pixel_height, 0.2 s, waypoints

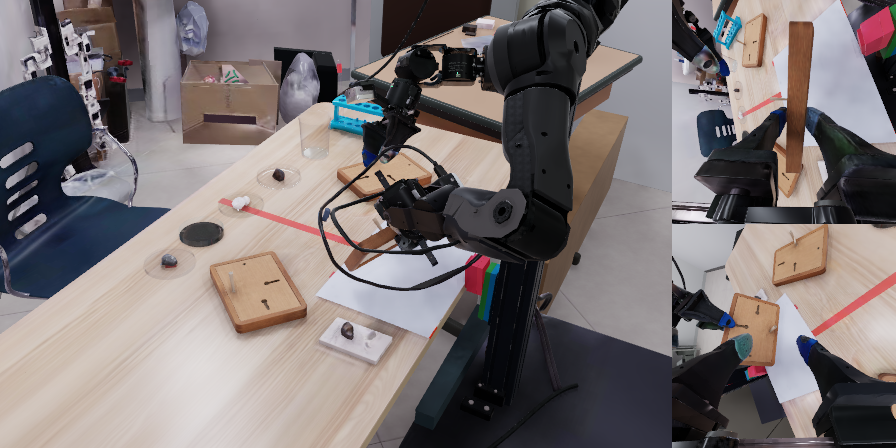R 80 619 1126, -37 63 -68, -41 55 73, 56. L 120 652 974, 7 66 75, 53 61 -59, 22. Camera 794, 1 56 83, 100 -2 0

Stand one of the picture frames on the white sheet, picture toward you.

R378159169506507501501 L407220145494497495478
